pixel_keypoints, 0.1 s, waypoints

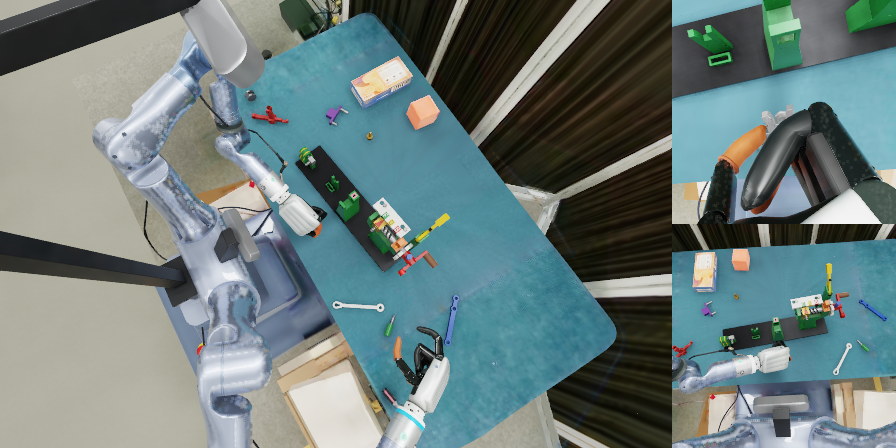R 157 239 714, -41 -89 21, 91 -40 10, 40, tips -39 90 119, -59 124 141, -43 77 79, -57 76 66, -73 78 56. L -59 -16 973, 23 9 97, 43 88 -18, 31, tips 14 93 121, 35 125 142, 30 83 80, 44 81 69, 59 84 56. Camera 1051, 0 -24 -97

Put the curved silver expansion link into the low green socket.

R599749499559676500586656501t500501499i500498500 L464475494481486497477478491i500500500
